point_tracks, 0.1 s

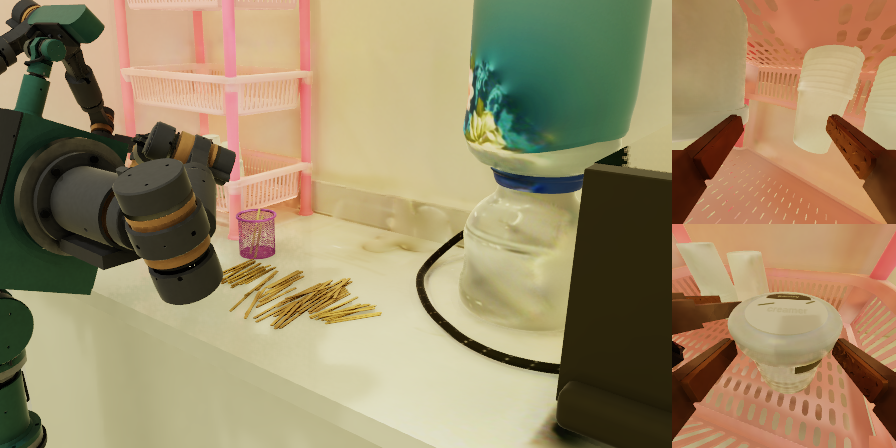R -305 -148 1613, 37 12 92, 92 12 -38, 69. L -347 -173 1706, 90 15 41, -41 -8 91, 59. Camera 507, 0 -95 -31
0: (189.7, 156.4, 1.502)
1: (202.8, 165.0, 1.630)
2: (231.8, 168.0, 1.596)
10: (163.5, 151.6, 1.656)
11: (205.0, 160.7, 1.742)
12: (211.5, 160.3, 1.670)

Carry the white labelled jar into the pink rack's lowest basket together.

0: (187.3, 155.5, 1.495)
1: (199.7, 164.2, 1.623)
2: (230.1, 167.2, 1.588)
10: (162.3, 147.5, 1.656)
11: (203.9, 157.0, 1.741)
12: (210.3, 156.5, 1.669)
